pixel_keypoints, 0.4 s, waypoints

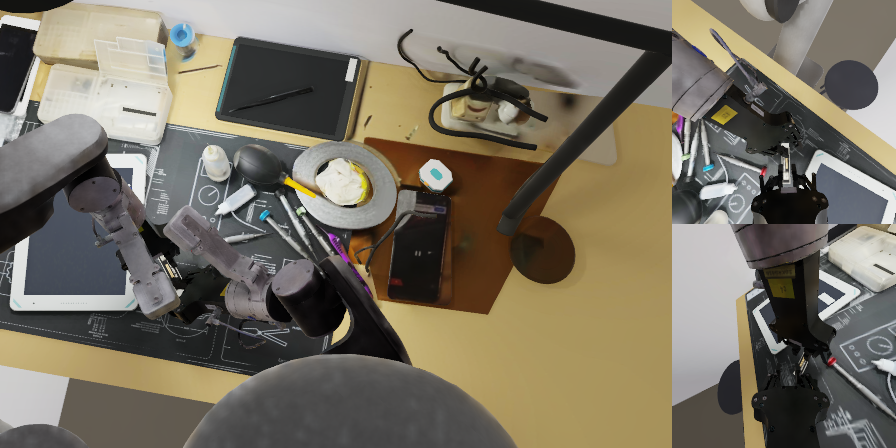R -229 97 1063, -77 1 63, 45 -69 56, 25. L -247 56 1072, 16 47 87, -86 49 -11, 16. Camera 1096, 0 -23 -97

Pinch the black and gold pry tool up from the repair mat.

R399612511333622512349591509 L298498520316568517344544518
